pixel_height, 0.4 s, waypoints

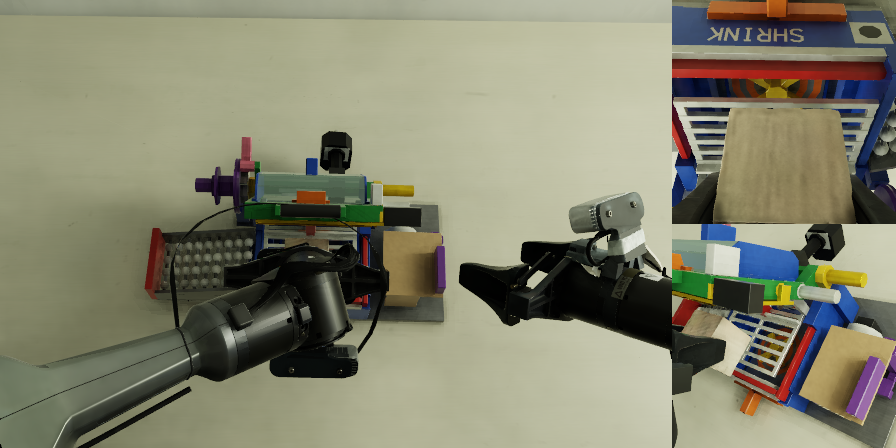R 189 627 248, -67 57 48, 75 50 43, 99. L -5 714 269, -1 88 47, -100 -1 1, 49. Camera 849, 3 91 42, 100 -4 0

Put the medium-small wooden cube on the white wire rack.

R503263222500500500501 L309258130501501498458
